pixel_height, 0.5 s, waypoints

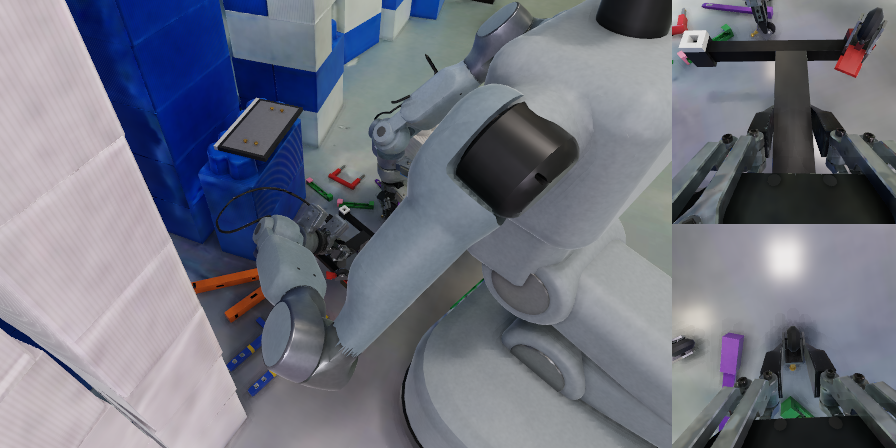R 170 971 894, 7 100 -7, -75 1 -66, 22. L 36 895 712, 53 71 47, 66 1 -75, 34. Camera 1000, 0 75 67, 100 0 0

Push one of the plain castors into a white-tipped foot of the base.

R389208071496506500478 L349248105500500500466
